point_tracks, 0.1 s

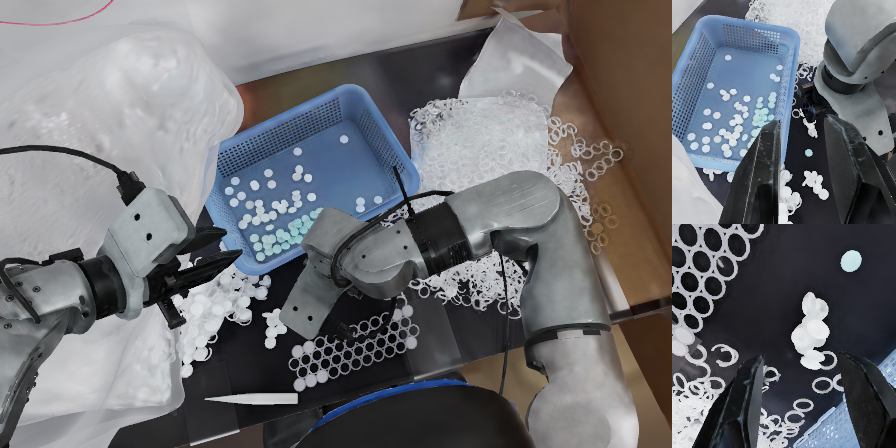R 4 72 659, 2 32 95, -84 -50 19, 39. L -108 21 485, 70 -25 67, 57 76 -31, 21. Camera 705, 0 -28 -96
0: (337.7, 254.9, 0.545)
1: (358.3, 290.8, 0.653)
2: (320.2, 267.1, 0.664)
10: (98.1, 287.4, 0.404)
11: (235.0, 262.0, 0.478)
12: (213.6, 229.3, 0.491)

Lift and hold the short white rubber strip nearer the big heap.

0: (332.2, 251.7, 0.538)
1: (352.9, 284.3, 0.649)
2: (314.5, 261.3, 0.658)
10: (98.3, 285.5, 0.402)
11: (235.4, 258.5, 0.476)
12: (214.4, 226.4, 0.488)
